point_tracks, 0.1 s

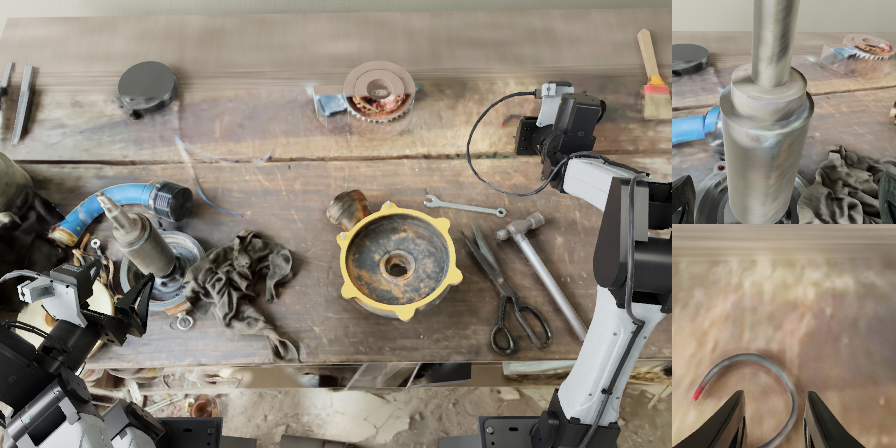R 387 -198 995, 2 -49 87, 100 1 -2, 32. L -313 74 728, 31 -73 61, 95 20 -25, 90. Camera 870, -2 -40 -92
0: (553.3, 145.2, 0.890)
1: (518.5, 123.8, 0.996)
2: (544.8, 123.8, 0.995)
10: (66.4, 347.8, 0.655)
11: (152.1, 283.7, 0.714)
12: (88.2, 266.4, 0.742)

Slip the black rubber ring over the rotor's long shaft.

0: (554.2, 149.4, 0.910)
1: (519.9, 128.4, 1.015)
2: (544.9, 128.3, 1.014)
10: (41.9, 356.6, 0.592)
11: (134.3, 286.2, 0.670)
12: (58.3, 271.7, 0.682)
